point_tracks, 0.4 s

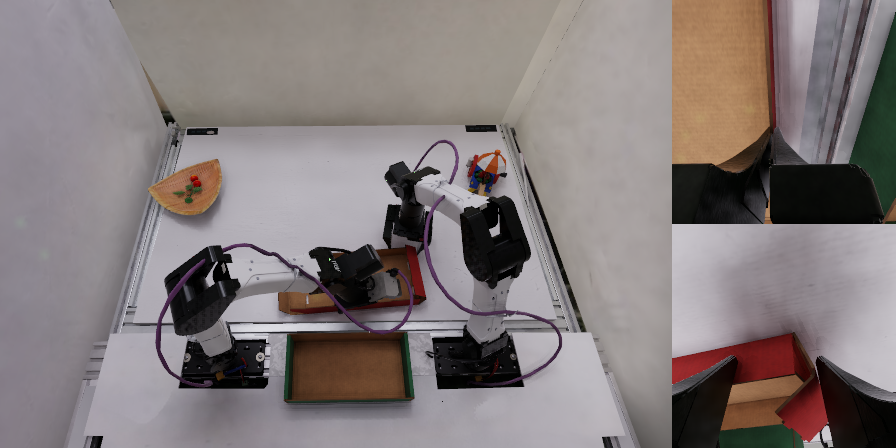R 188 64 1026, 4 51 86, 98 15 -14, 72. L 43 205 941, 42 45 79, 8 84 -53, 2. Camera 937, -1 -51 -86
0: (409.5, 224.8, 0.923)
1: (387.4, 244.3, 1.033)
2: (420.9, 249.7, 1.020)
10: (332.9, 290.0, 0.846)
11: (353.4, 309.0, 0.935)
12: (352.4, 300.5, 0.946)

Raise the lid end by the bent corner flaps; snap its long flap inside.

0: (405.5, 226.6, 0.915)
1: (380.7, 245.6, 1.022)
2: (414.3, 253.2, 1.012)
10: (332.9, 290.0, 0.846)
11: (353.3, 308.6, 0.935)
12: (352.5, 301.0, 0.946)
